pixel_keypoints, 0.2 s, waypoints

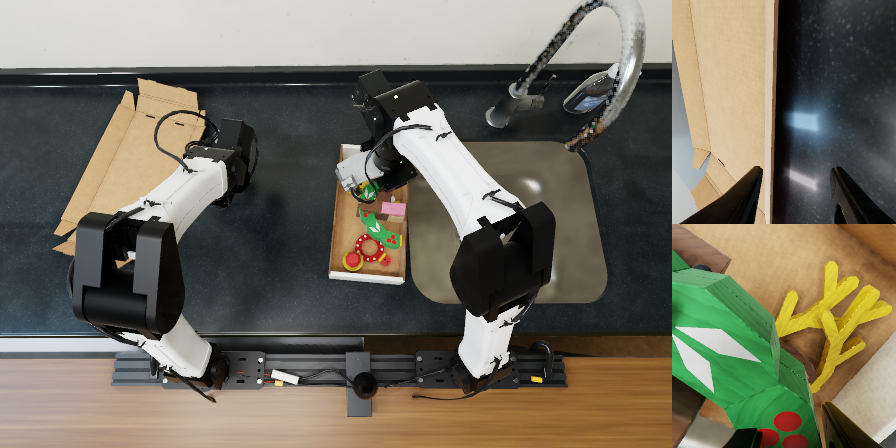R 99 -92 729, 5 27 96, -45 -85 26, 28. L -304 -79 779, -66 2 75, 69 40 60, 38. Camera 780, -1 -26 -96

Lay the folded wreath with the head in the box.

R554392500553444502544421498 L383433496370449493348432496
